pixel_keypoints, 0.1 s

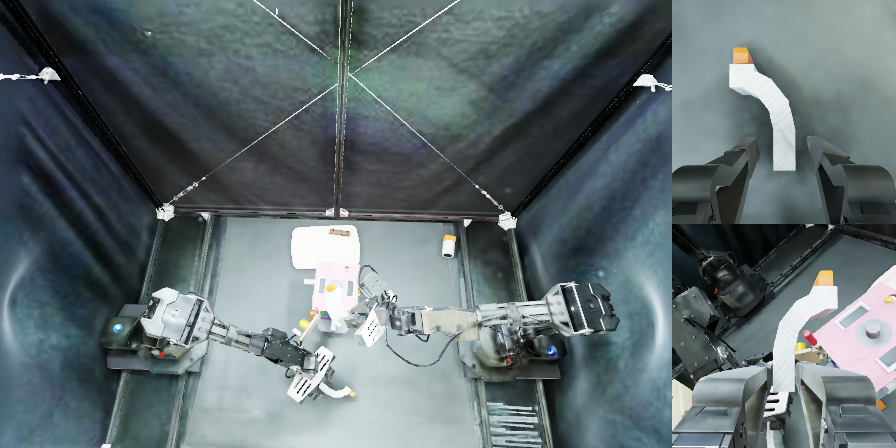R 21 227 972, -78 10 62, 51 -47 72, 16. L -34 462 1131, 25 60 76, -60 71 -36, 38. Camera 1254, 2 -44 -90

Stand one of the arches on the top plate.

R550643500507643506510635494 L475722491480757490494727493
